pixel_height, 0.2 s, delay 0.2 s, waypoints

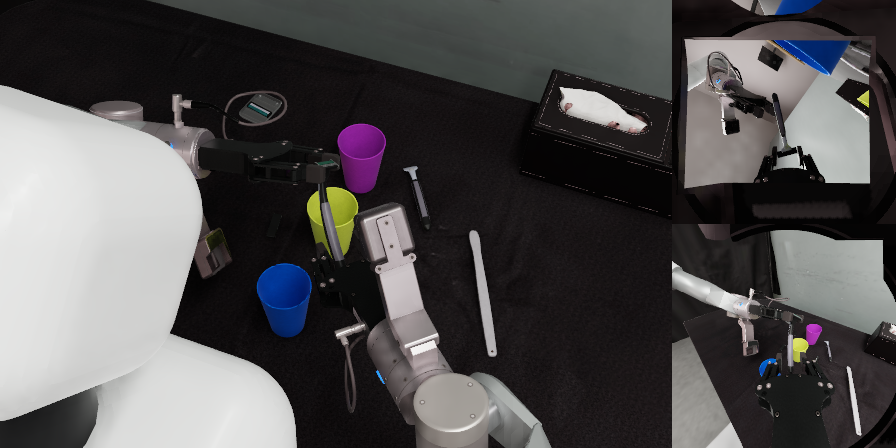R 4 746 528, -34 27 90, 94 2 35, 33. L -18 713 610, 94 -16 -30, 34 53 77, 39. Camera 938, 0 80 60, 100 0 0

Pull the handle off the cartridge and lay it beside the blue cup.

R337236186500500500501 L321168225500500500461
